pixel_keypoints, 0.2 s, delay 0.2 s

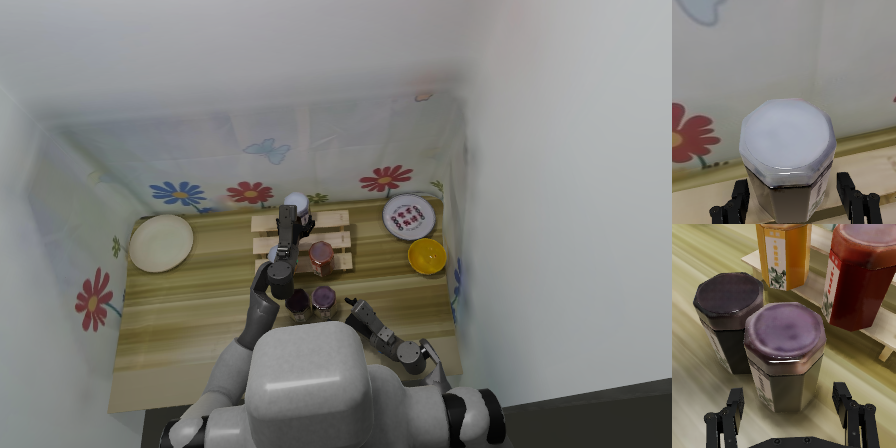R 11 251 1185, -69 -32 65, 64 -70 33, 72. L -114 -17 1201, 8 -62 78, 100 6 -6, 71. Camera 1267, -2 -45 -89

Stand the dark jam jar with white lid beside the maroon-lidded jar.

R535661500492651499515610501 L455520513478482512446479512
